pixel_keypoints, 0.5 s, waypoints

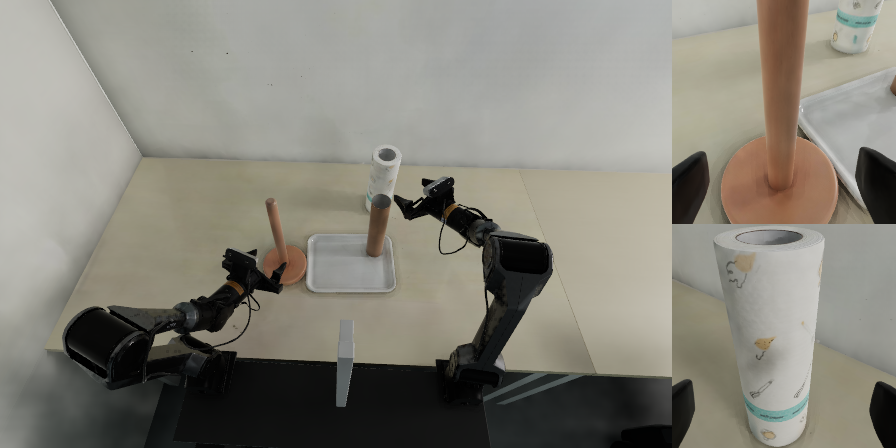R 215 -93 998, -56 -49 67, 81 -47 34, 100. L -179 96 919, 39 -42 82, 90 36 -24, 84. Camera 952, 0 -57 -82

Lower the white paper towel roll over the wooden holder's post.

R579452574534443564562415565 L420571560455543559434529548
